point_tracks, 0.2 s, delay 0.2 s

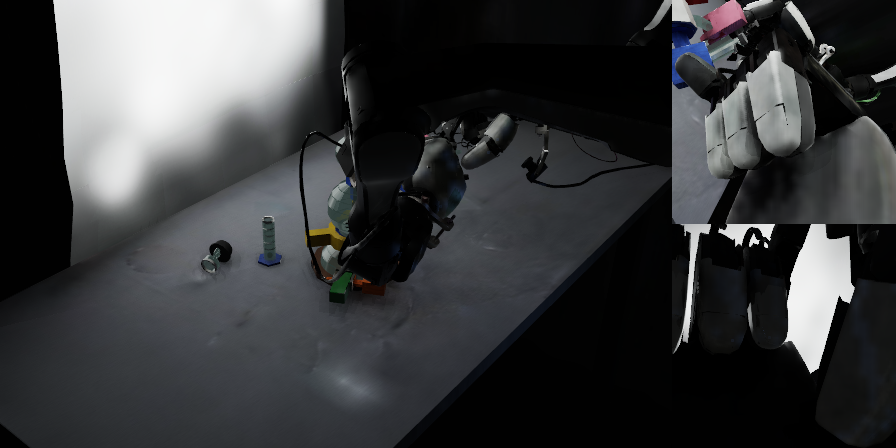R 186 -108 1346, -79 46 -42, 60 43 -67, 29, tips 43 101 69, 46 46 74, 27 74 5, 40 74 -9, 51 73 -27. L 77 -50 1216, -9 34 94, 73 -61 30, 28, tips 36 -100 69, 35 -46 71, 12 -75 5, 24 -76 -10, 38 -77 -26. Camera 737, 0 -86 -51
0: (511.6, 122.1, 1.396)
1: (445.9, 148.2, 1.362)
2: (468.0, 160.0, 1.330)
3: (0.043, 0.101, 0.069)
4: (0.046, 0.046, 0.074)
5: (0.027, 0.074, 0.005)
6: (0.040, 0.074, -0.009)
7: (0.051, 0.073, -0.027)
10: (405.7, 152.1, 1.104)
11: (403.7, 177.8, 1.223)
12: (378.9, 198.8, 1.209)
13: (0.036, -0.100, 0.069)
14: (0.035, -0.046, 0.071)
15: (0.012, -0.075, 0.005)
16: (0.024, -0.076, -0.010)
17: (0.038, -0.077, -0.026)

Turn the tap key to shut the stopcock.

0: (520.7, 107.0, 1.400)
1: (454.0, 133.4, 1.371)
2: (478.9, 146.4, 1.334)
3: (0.043, 0.100, 0.069)
10: (405.9, 152.1, 1.103)
11: (405.4, 176.5, 1.224)
12: (377.3, 200.1, 1.208)
